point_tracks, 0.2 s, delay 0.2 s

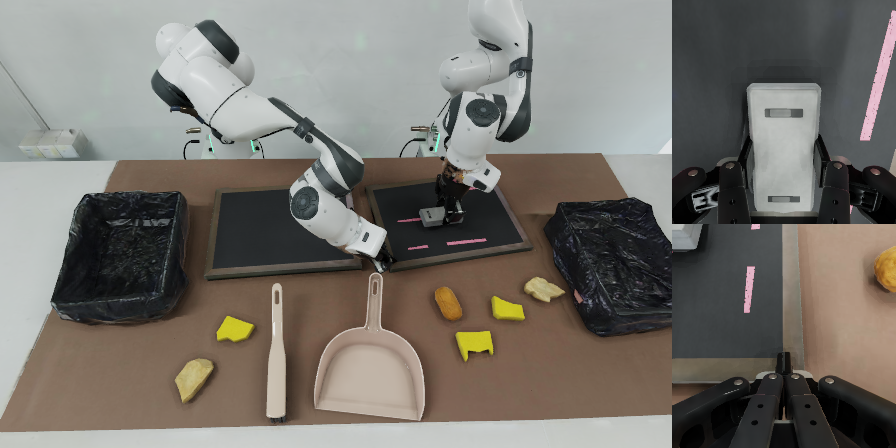R 143 94 1002, 61 39 69, 17 79 -59, 0. L 295 -27 1071, -2 59 81, 18 79 -58, 49. Camera 889, 0 -60 -80
0: (365.6, 243.9, 0.918)
1: (390.3, 257.0, 1.008)
2: (392.3, 263.7, 0.996)
10: (454.4, 184.8, 0.975)
11: (447.3, 224.0, 1.051)
12: (438.9, 204.6, 1.091)

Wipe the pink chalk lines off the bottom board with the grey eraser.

0: (365.2, 245.3, 0.923)
1: (389.6, 258.3, 1.012)
2: (391.6, 264.9, 1.001)
10: (470.9, 165.6, 1.000)
11: (460.1, 200.3, 1.087)
12: (456.4, 192.7, 1.104)
